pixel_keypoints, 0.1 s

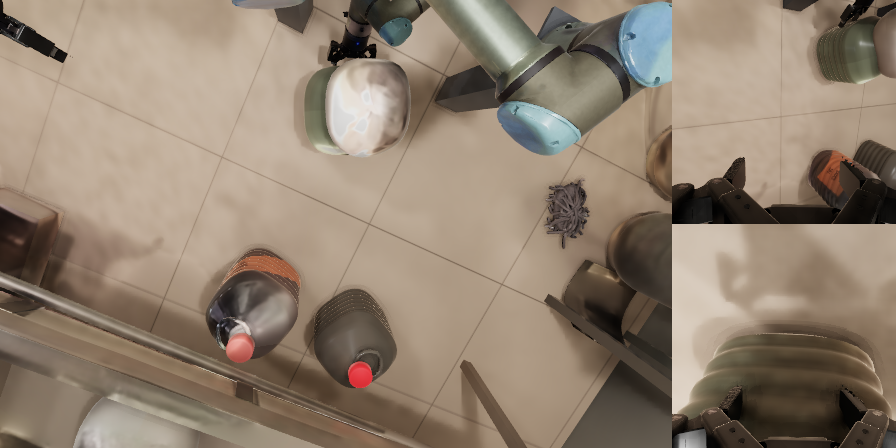R 40 -501 1344, -15 38 91, 99 1 16, 88. L -563 -341 813, 25 12 96, 84 46 -28, 87. Camera 1531, 5 22 -97

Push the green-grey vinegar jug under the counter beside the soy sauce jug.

R518231500495272499527276499 L153186500235257499198228501
